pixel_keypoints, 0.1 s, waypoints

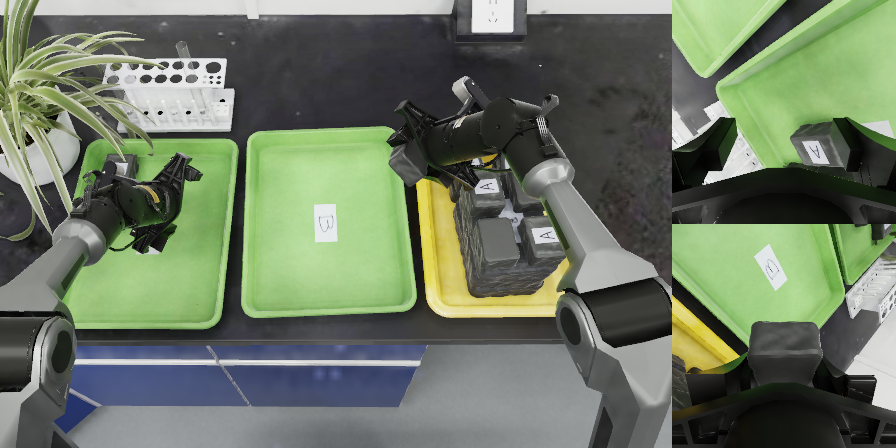R 115 -107 878, -45 5 89, -68 -67 -31, 53. L -254 -37 933, 14 -9 99, -47 87 15, 84. Camera 896, -1 -48 -88

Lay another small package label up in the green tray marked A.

R593384514535422481526395496 L335460471377513466390412468
